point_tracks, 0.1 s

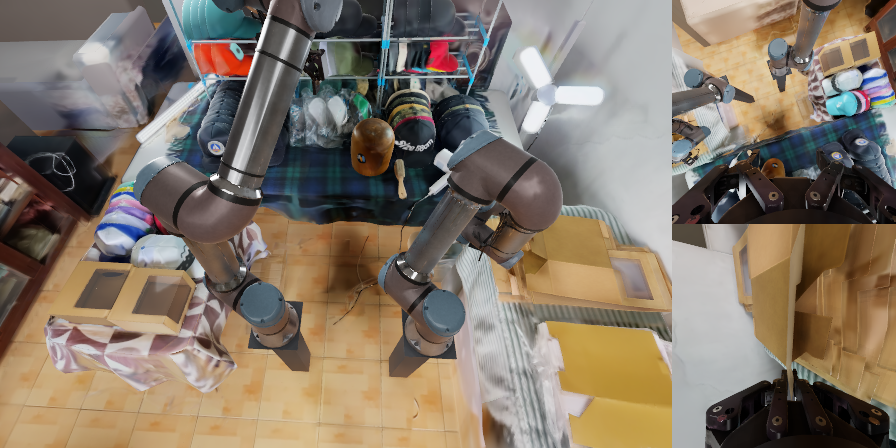R 699 -47 1174, 83 9 55, -54 37 75, 10. L -90 -331 790, 2 52 85, -92 -32 22, 88. Camera 1073, -3 -53 -85
0: (511.4, 207.3, 1.108)
1: (533.1, 209.5, 1.163)
2: (524.9, 212.8, 1.185)
10: (292.2, 38.6, 0.688)
11: (279.6, 83.3, 0.802)
12: (319.1, 93.3, 0.778)

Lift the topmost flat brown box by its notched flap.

0: (512.5, 207.5, 1.108)
1: (534.1, 209.7, 1.163)
2: (526.0, 213.0, 1.186)
10: (293.6, 36.8, 0.686)
11: (280.6, 82.1, 0.800)
12: (320.3, 92.1, 0.776)
